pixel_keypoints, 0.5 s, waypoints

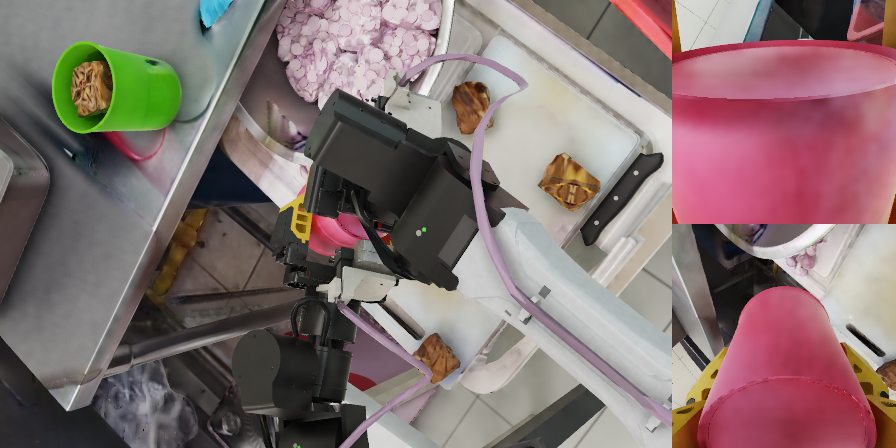R 28 -20 824, -29 8 95, 94 22 26, 73. L 13 -15 873, 17 -97 17, 94 21 27, 79. Camera 960, -53 5 -85

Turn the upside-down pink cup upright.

R575447498503461505554479492 L492651499564494501459458496
